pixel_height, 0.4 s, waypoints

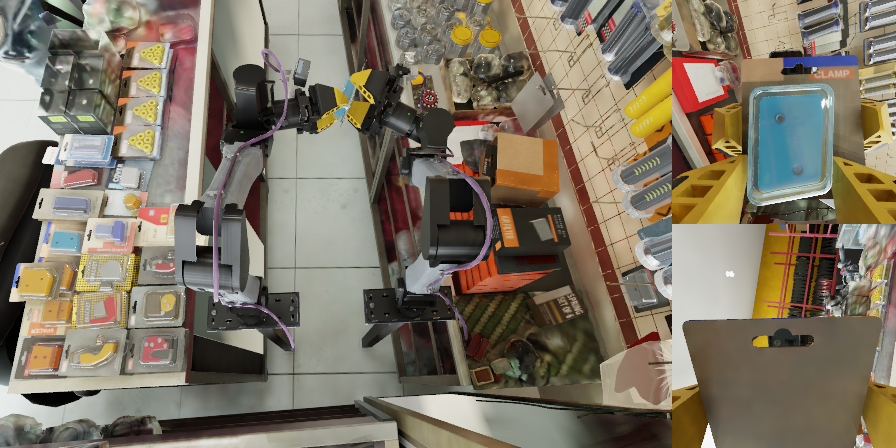R 48 682 533, -90 -19 39, -14 98 15, 93. L 25 693 507, 97 8 24, 13 -97 -21, 53. Camera 994, 2 94 35, 100 -3 0

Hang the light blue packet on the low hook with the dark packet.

R352093312500500500491 L339107300499500500489
